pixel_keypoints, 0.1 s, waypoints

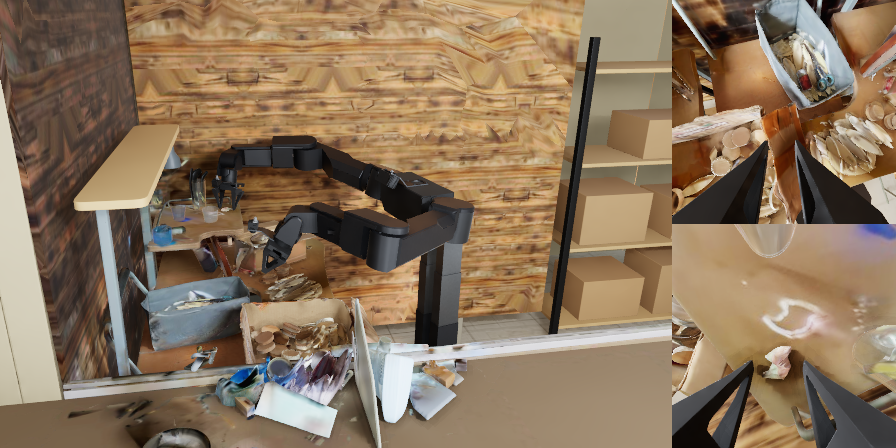R -404 -66 2192, -9 99 12, -94 -13 30, 55. L -192 118 1636, -51 77 37, 8 -39 92, 30. Base. Camera 864, 0 -94 -34

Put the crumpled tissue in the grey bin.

R394425500402475499382472501 L452514497434556500430570495 B500500500
